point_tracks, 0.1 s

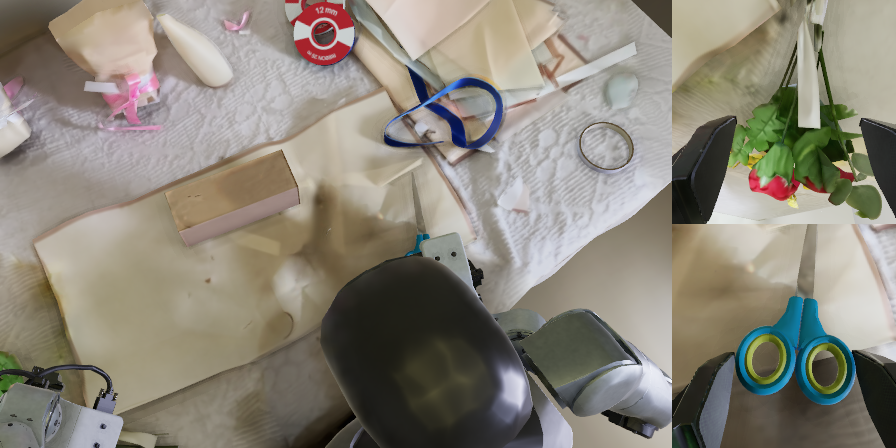R 123 54 957, -19 -45 87, 97 -24 9, 64. L -348 232 843, -30 29 91, -23 90 -36, 71. Camera 961, 0 -36 -93
0: (459.2, 315.4, 0.853)
1: (398.0, 272.6, 0.953)
2: (458.5, 257.1, 0.961)
10: (30.6, 416.9, 0.734)
11: (24.9, 461.2, 0.827)
12: (54.5, 383.3, 0.860)

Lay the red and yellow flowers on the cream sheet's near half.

0: (484.6, 306.5, 0.859)
1: (442.1, 257.5, 0.962)
2: (474.5, 252.9, 0.965)
10: (30.3, 417.0, 0.734)
11: (24.7, 461.5, 0.827)
12: (54.6, 383.3, 0.860)
